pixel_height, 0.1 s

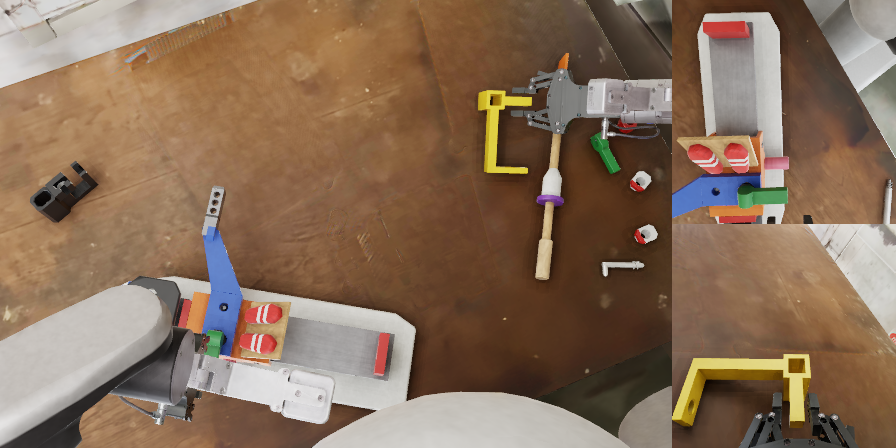R 269 924 453, -86 46 22, 2 -41 91, 24. L -156 800 57, 1 100 1, -17 1 -98, 26. Camera 979, 0 96 28, 100 0 0

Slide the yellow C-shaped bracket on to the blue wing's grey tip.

R521102053500501500501 L195378180500500500501
